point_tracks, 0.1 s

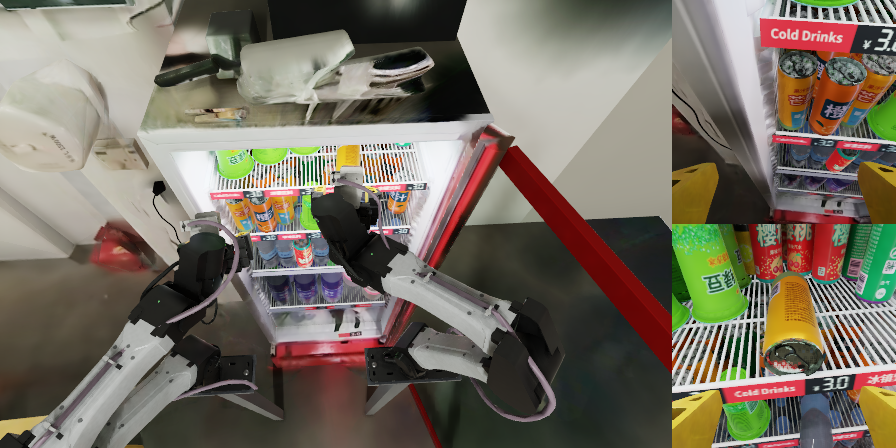R 20 -70 748, 2 -66 75, 100 2 -1, 83. L -252 36 768, -10 -47 88, 99 -15 3, 83. Camera 852, 0 -54 -84
0: (345.1, 228.5, 0.658)
1: (321.1, 190.3, 0.749)
2: (369.4, 191.4, 0.748)
10: (208.6, 272.6, 0.663)
11: (244.0, 236.8, 0.770)
12: (197.0, 243.8, 0.766)

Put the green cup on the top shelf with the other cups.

0: (345.5, 225.4, 0.666)
1: (322.9, 187.8, 0.758)
2: (370.4, 189.3, 0.755)
10: (228.6, 276.2, 0.687)
11: (254.7, 236.8, 0.791)
12: (210.0, 246.1, 0.783)
